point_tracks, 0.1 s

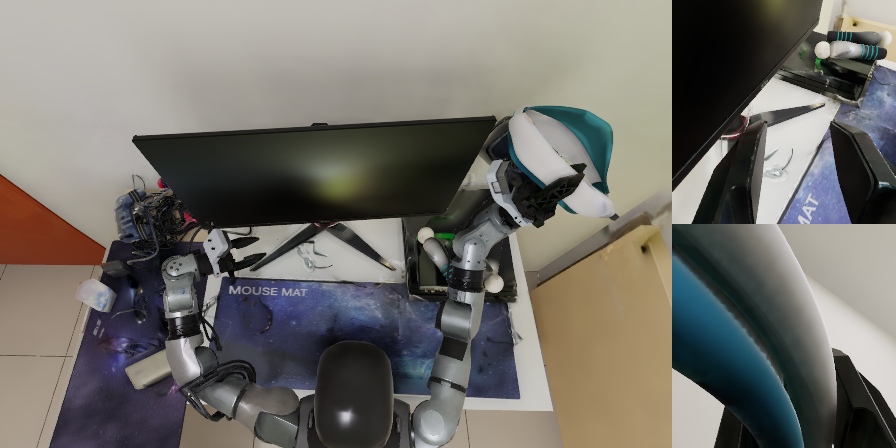R 351 -71 540, 39 -45 -81, -49 64 -59, 21. L -173 54 829, 87 -27 42, 45 78 -43, 36. Camera 1047, 0 -44 -90
0: (514.1, 213.8, 0.636)
1: (579.6, 167.0, 0.552)
2: (576.5, 182.7, 0.528)
10: (203.3, 265.0, 0.779)
11: (262.8, 258.4, 0.817)
12: (253.7, 238.0, 0.841)

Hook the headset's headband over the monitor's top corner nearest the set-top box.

0: (502.5, 208.1, 0.639)
1: (567.0, 168.4, 0.545)
2: (565.7, 177.3, 0.534)
10: (203.3, 265.0, 0.779)
11: (262.9, 258.7, 0.817)
12: (253.6, 237.8, 0.841)
